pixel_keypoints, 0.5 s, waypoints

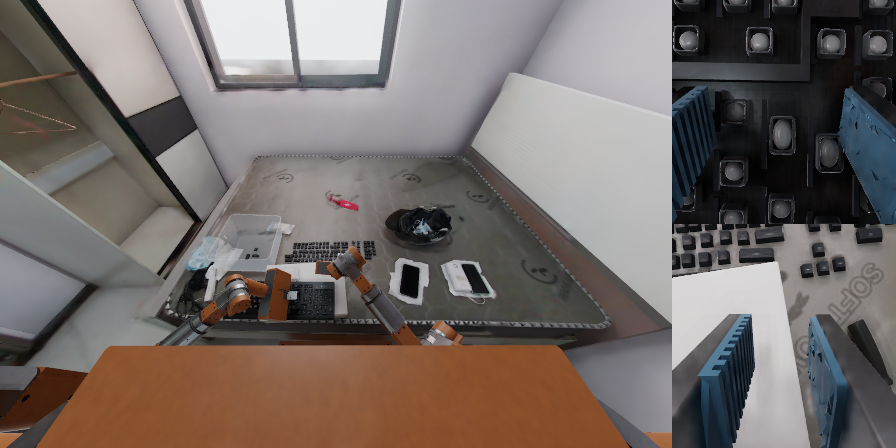R 25 183 786, 10 19 98, 99 6 -12, 22. L -157 300 738, 43 48 77, 1 84 -54, 50. Base. Camera 877, 0 -69 -73

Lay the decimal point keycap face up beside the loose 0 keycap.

R486640324484625350493626356 L440605500459630495461598504 B500500500
